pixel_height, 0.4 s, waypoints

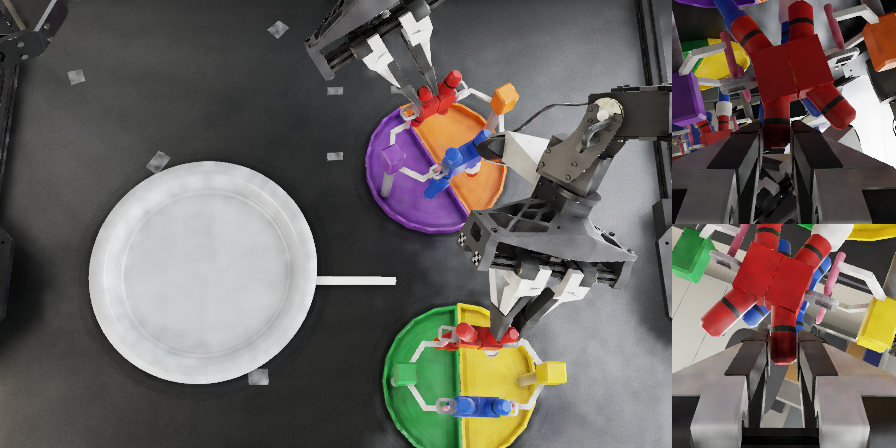R 160 645 90, -29 65 -70, 93 37 -3, 14. L 89 644 329, 52 61 -59, 84 -28 46, 14. Camera 802, 0 96 28, 100 0 0

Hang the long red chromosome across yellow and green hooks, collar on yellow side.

R507328157500487502486 L423093154501502500486
